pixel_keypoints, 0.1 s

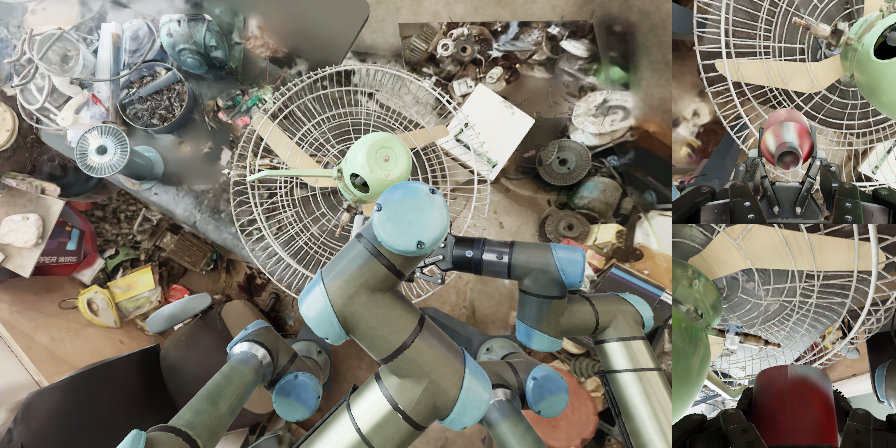R 159 54 710, -81 -7 58, -15 98 -10, 64. L 148 40 602, 24 14 96, 16 -98 10, 52. Camera 1006, 1 -10 -99

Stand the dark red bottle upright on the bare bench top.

R622543501569520498567548504 L574523513577503511572560510
